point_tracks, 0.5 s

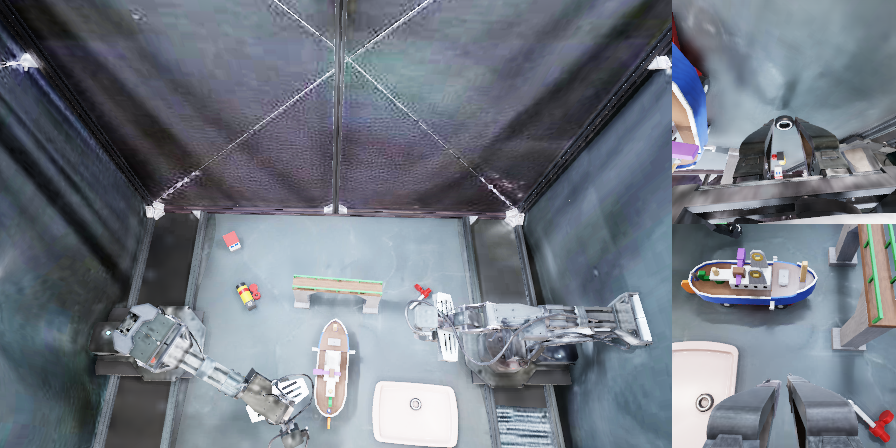R 198 267 1038, -58 35 74, 3 -89 45, 4. L -158 434 1131, -15 19 97, -89 39 -22, 31. Camera 1251, 1 -44 -90
0: (455.9, 325.0, 0.950)
1: (417.4, 338.5, 1.033)
2: (416.8, 328.6, 1.044)
10: (277.4, 396.4, 1.015)
11: (267.5, 392.0, 1.126)
12: (285.3, 382.9, 1.137)

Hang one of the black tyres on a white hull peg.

0: (456.0, 325.0, 0.950)
1: (417.4, 338.5, 1.033)
2: (416.9, 328.6, 1.043)
10: (278.0, 397.7, 1.005)
11: (274.7, 390.8, 1.119)
12: (281.7, 387.4, 1.123)
